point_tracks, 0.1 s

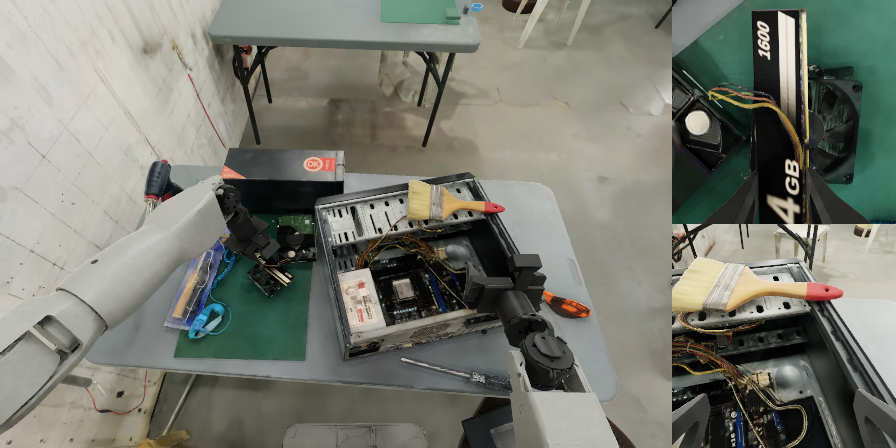R 316 88 671, 3 -57 82, 100 0 -3, 89. L -192 84 856, 25 68 69, -64 65 -41, 30. Base. Head 0 58. Camera 839, -1 -53 -85
0: (517.2, 314.9, 0.573)
1: (464.9, 267.5, 0.673)
2: (519.8, 267.7, 0.669)
10: (240.5, 225.0, 0.773)
11: (254.2, 263.4, 0.845)
12: (268.4, 250.0, 0.866)
base: (0.000, 0.000, 0.000)
head: (0.000, 1.012)

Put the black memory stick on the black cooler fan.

0: (517.1, 314.9, 0.573)
1: (464.9, 267.5, 0.673)
2: (519.7, 267.7, 0.669)
10: (240.3, 227.0, 0.773)
11: (253.6, 264.4, 0.846)
12: (266.1, 254.6, 0.861)
